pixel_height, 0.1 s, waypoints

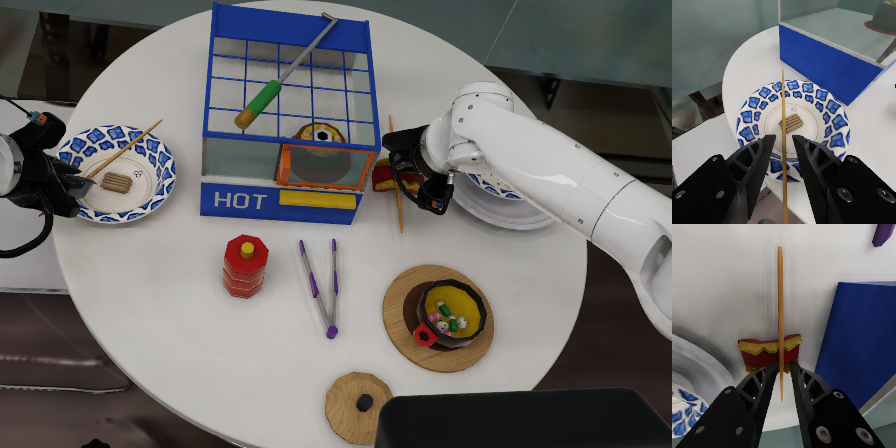R 259 810 628, -21 92 32, -98 -21 -4, 10. L -208 799 541, 41 71 58, 82 0 -58, 19. Camera 856, 16 83 53, 98 -19 0

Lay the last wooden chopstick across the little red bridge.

R402166055499500500499 L083180051500500500501
